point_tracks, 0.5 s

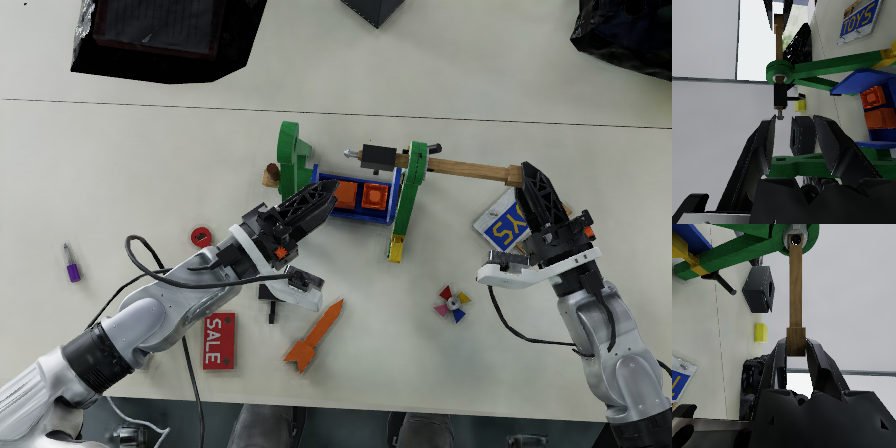R 201 -51 673, -37 -90 22, 0 -24 -97, 18. L -5 -27 682, 79 -57 25, -5 34 94, 39. Camera 834, 0 -24 -97
0: (575.9, 279.9, 0.646)
1: (520.0, 181.2, 0.691)
2: (530.3, 170.1, 0.655)
10: (239.3, 263.8, 0.652)
11: (330.1, 209.2, 0.709)
12: (332.3, 188.2, 0.654)

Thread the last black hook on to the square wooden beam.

0: (576.0, 279.8, 0.646)
1: (522.4, 178.7, 0.683)
2: (527.9, 172.7, 0.663)
10: (212.0, 278.3, 0.652)
11: (297.4, 262.8, 0.743)
12: (304.2, 222.5, 0.711)
